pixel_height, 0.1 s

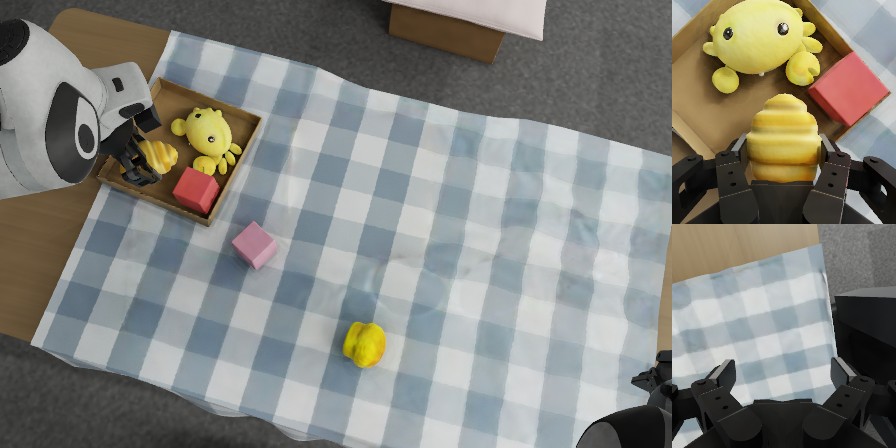R 313 660 9, 0 100 0, -46 0 -89, 85. L -299 831 405, 16 98 7, 41 0 -91, 56. Camera 903, 0 94 34, 100 0 0

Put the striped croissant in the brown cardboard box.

R629424244 L149156072501503498460
